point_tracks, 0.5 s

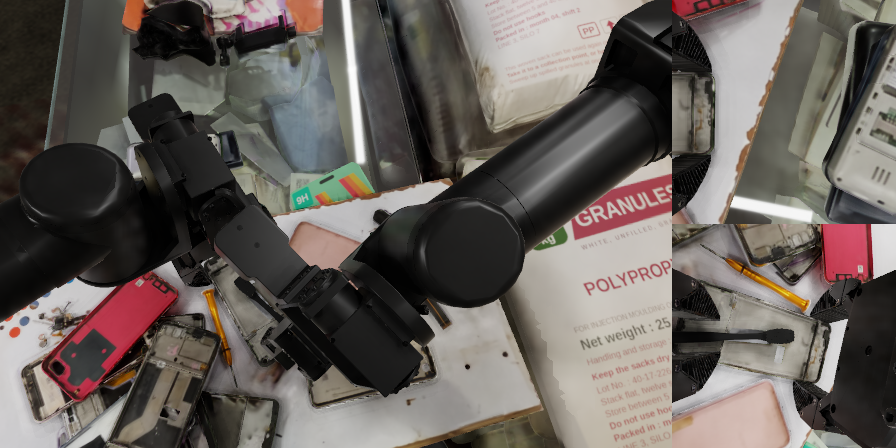R -57 120 609, -30 16 94, 66 -67 33, 27. L -134 46 665, -4 39 92, 83 -49 25, 73. Camera 621, 0 -45 -89
0: (314.9, 327.4, 0.497)
1: (274.0, 339.9, 0.601)
2: (301.8, 310.4, 0.617)
10: (216.6, 222.7, 0.555)
11: (263.9, 241.5, 0.676)
12: (200.2, 278.1, 0.653)

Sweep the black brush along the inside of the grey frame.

0: (315.3, 328.1, 0.496)
1: (282.5, 331.8, 0.606)
2: (294.2, 319.4, 0.612)
10: (216.4, 222.6, 0.555)
11: (260.5, 243.5, 0.675)
12: (203.9, 276.0, 0.655)
